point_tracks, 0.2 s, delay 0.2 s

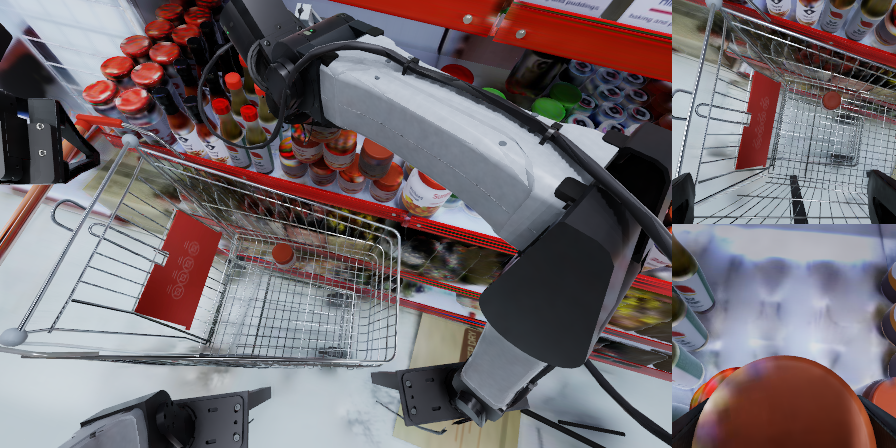R -20 -202 479, 14 -36 92, 98 18 -7, 64. L -294 -67 288, -9 -5 99, 100 -3 9, 87. Camera 562, 5 -45 -89
0: (307.1, 98.6, 0.369)
1: (298.9, 97.3, 0.482)
2: (348.8, 105.1, 0.476)
10: (-154.0, 119.3, 0.169)
11: (96.2, 155.6, 0.293)
12: (-21.3, 157.0, 0.284)

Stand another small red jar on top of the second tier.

0: (310.2, 86.0, 0.363)
1: (310.6, 81.4, 0.471)
2: (346.8, 90.0, 0.468)
10: (-154.3, 119.4, 0.169)
11: (95.8, 155.7, 0.293)
12: (-21.2, 157.0, 0.284)
